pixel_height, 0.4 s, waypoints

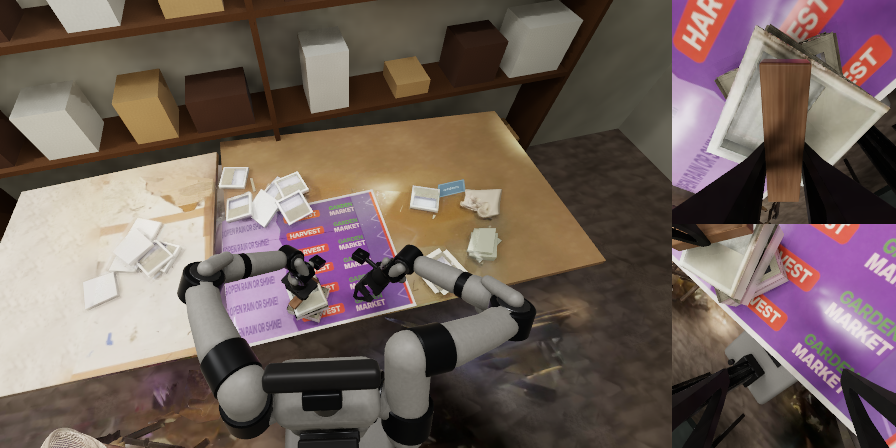R 63 1073 460, -49 87 0, 57 32 75, 90. L -142 1115 460, 1 100 -1, 79 -1 -62, 27. Camera 1212, -2 83 55, 100 3 0

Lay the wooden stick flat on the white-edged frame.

R364288140 L304295091501500501489
